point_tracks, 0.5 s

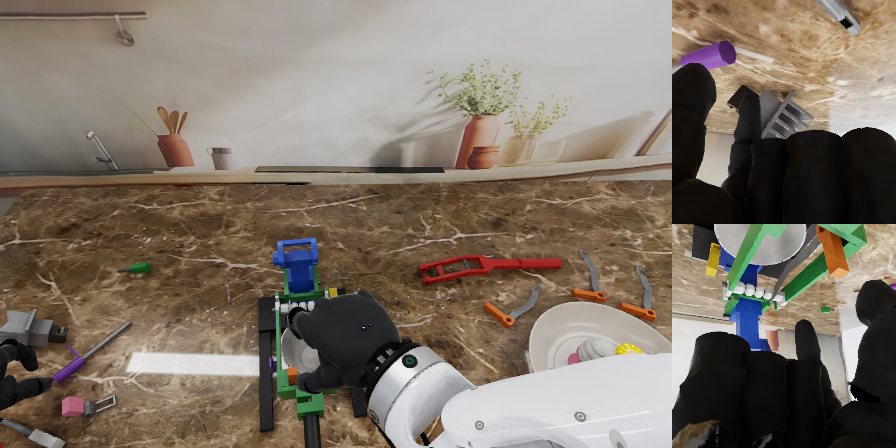R -34 160 470, -71 50 49, 12 78 -62, 41, tips -4 -122 203, 10 -171 195, -25 -133 94, -8 -135 88, 8 -125 80. L -448 226 582, 39 10 92, -81 -42 40, 25, tips -8 132 199, 2 161 190, -23 131 94, -13 128 84, 4 124 76. Camera 625, 0 -69 -73
0: (384.5, 318.2, 0.411)
1: (306.0, 332.3, 0.488)
2: (309.8, 381.8, 0.451)
3: (-0.004, -0.122, 0.203)
4: (0.010, -0.171, 0.195)
5: (-0.025, -0.133, 0.094)
6: (-0.008, -0.135, 0.088)
7: (0.008, -0.125, 0.080)
10: (-70.3, 399.5, 0.472)
11: (30.0, 366.1, 0.591)
12: (45.4, 383.4, 0.573)
13: (-0.008, 0.132, 0.199)
14: (0.002, 0.161, 0.190)
15: (-0.023, 0.131, 0.094)
16: (-0.013, 0.128, 0.084)
17: (0.004, 0.124, 0.076)

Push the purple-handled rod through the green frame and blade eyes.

0: (382.5, 318.1, 0.410)
1: (304.3, 332.1, 0.488)
2: (308.1, 383.0, 0.449)
3: (-0.003, -0.122, 0.203)
4: (0.010, -0.170, 0.195)
10: (-60.4, 400.9, 0.481)
11: (36.0, 367.2, 0.600)
12: (52.3, 385.4, 0.581)
